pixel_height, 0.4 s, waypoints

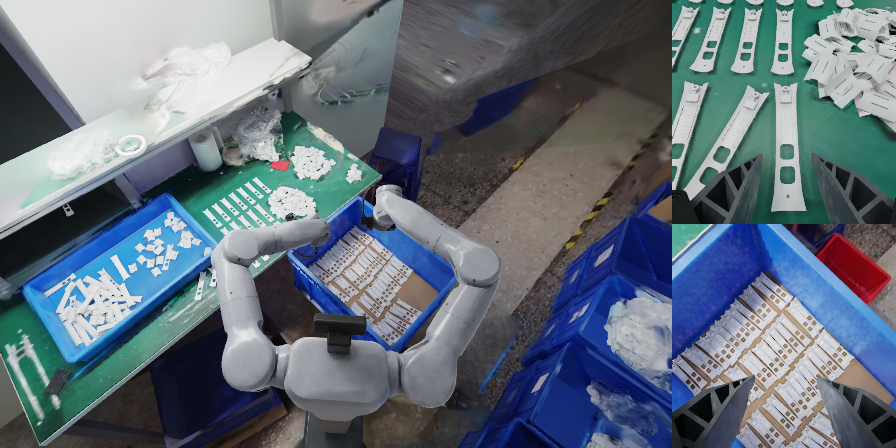R 167 1081 700, 1 97 26, 100 -1 -1, 45. L -170 1191 754, -46 77 44, 69 0 72, 36. Camera 1506, 1 83 56, 100 -1 0

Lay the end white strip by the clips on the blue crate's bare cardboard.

R378230424500500500499 L289234307500500500499
